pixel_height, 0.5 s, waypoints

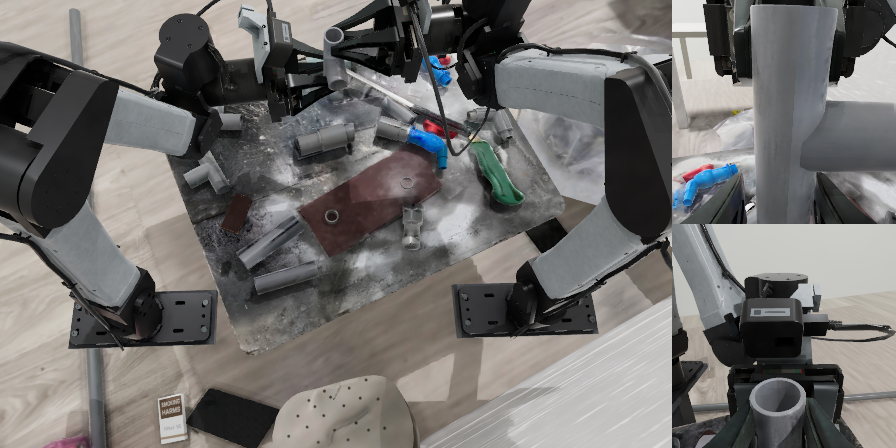R 15 478 389, -99 0 -14, -14 1 99, 24. L 3 542 391, 99 1 14, 14 -2 -99, 36. Camera 731, 2 95 31, 100 -2 0

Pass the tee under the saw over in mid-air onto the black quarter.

R341040253500500500531 L332072190500500500464
